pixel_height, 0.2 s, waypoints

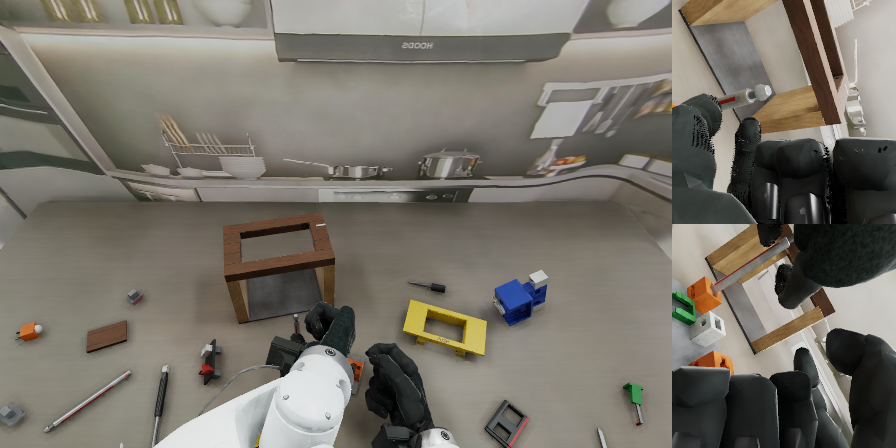R 69 580 304, -48 -59 65, 10 -77 -63, 15, tips -15 -136 175, -15 -164 175, -15 -132 119, 0 -126 108, 13 -127 98. L -43 579 341, -59 71 40, 56 0 83, 20, tips -7 140 187, -8 169 181, -9 142 118, 2 139 106, 16 129 87. Camera 694, 1 69 72, 100 -1 0

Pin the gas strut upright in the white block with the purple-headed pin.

R374353113500500500502t501500500i500501500 L311334117500500500502t501501500i501499499
